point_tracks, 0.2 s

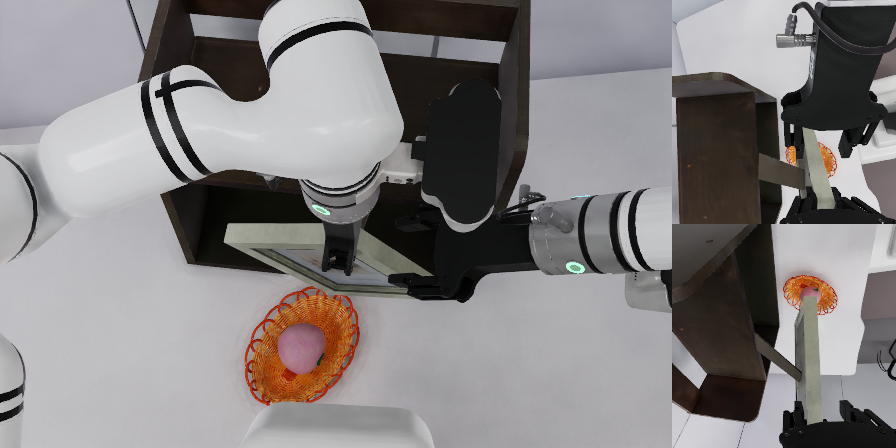R 64 25 738, -72 9 69, -14 95 -28, 45. L 11 13 737, 5 28 96, -18 95 -27, 20. Camera 1094, 0 -43 -90
0: (526.8, 241.1, 0.655)
1: (412.5, 217.1, 0.747)
2: (403.7, 287.8, 0.728)
10: (342.7, 195.9, 0.622)
11: (344.4, 260.2, 0.731)
12: (352.3, 217.6, 0.742)

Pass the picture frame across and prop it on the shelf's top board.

0: (526.0, 239.3, 0.656)
1: (414.7, 216.5, 0.751)
2: (404.6, 285.7, 0.732)
10: (353.1, 195.8, 0.621)
11: (351.3, 251.6, 0.733)
12: (354.7, 230.1, 0.739)
